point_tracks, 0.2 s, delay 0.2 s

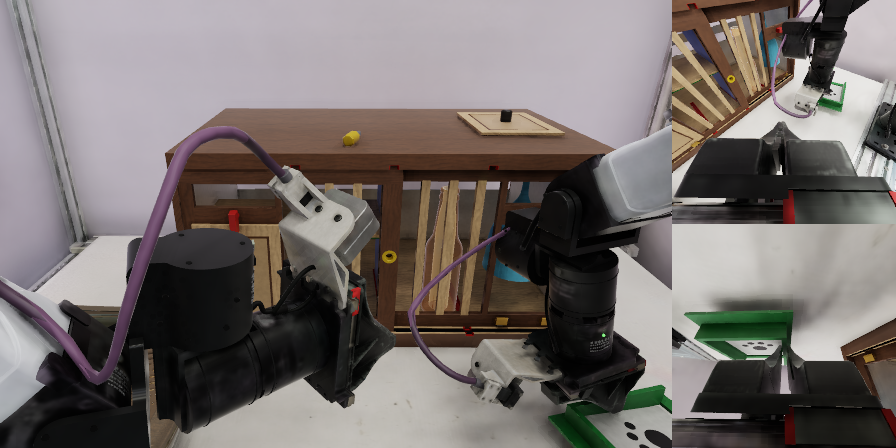R 297 196 507, 18 90 40, -24 -35 91, 6. L 42 101 420, 76 -18 62, 65 32 -69, 0. Camera 425, 0 -92 -40
0: (611.2, 311.3, 0.460)
1: (613.8, 409.2, 0.496)
2: (595.9, 392.7, 0.519)
10: (270.8, 386.4, 0.345)
11: (390.0, 339.4, 0.413)
12: (374.4, 328.8, 0.427)

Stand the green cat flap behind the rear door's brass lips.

0: (639.2, 275.0, 0.427)
1: (614.1, 369.0, 0.484)
2: (604.9, 354.1, 0.500)
10: (270.8, 386.4, 0.345)
11: (389.9, 339.5, 0.413)
12: (374.3, 329.0, 0.427)
